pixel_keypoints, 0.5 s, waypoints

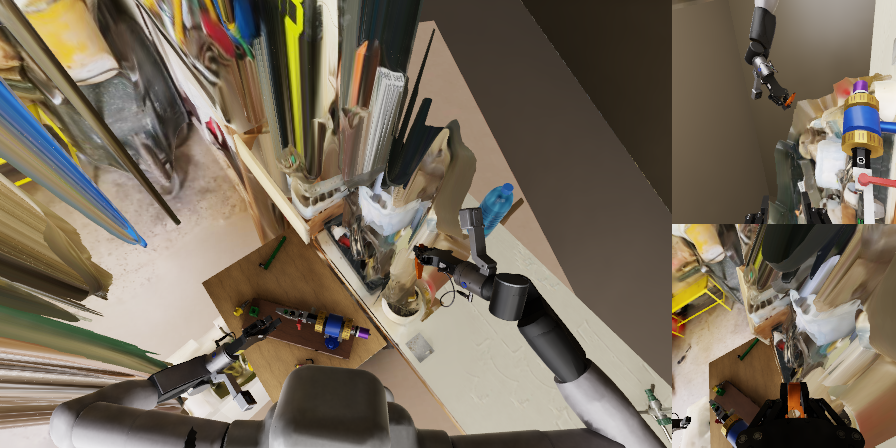R 208 62 957, -48 -27 84, 87 -3 49, 14. L -168 256 1019, 79 -60 -12, 36 29 89, 38. Camera 1202, 1 -47 -88

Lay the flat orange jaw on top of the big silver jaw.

R608567504568542501573541496 L401684500443647503430645496
